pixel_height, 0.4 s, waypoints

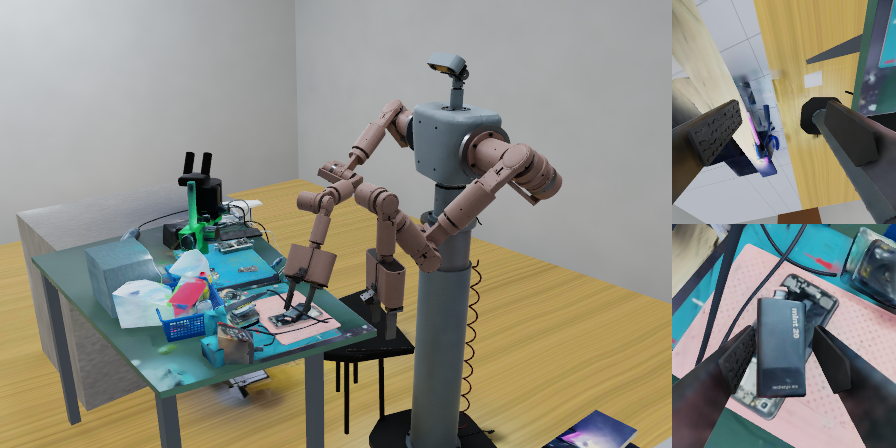R -117 833 1556, -28 83 -48, -87 -1 49, 55. L 119 754 1318, 0 100 1, -34 -1 94, 82. Camera 873, 0 34 94, 100 0 0

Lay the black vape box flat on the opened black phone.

R296308040500500500513 L383325118
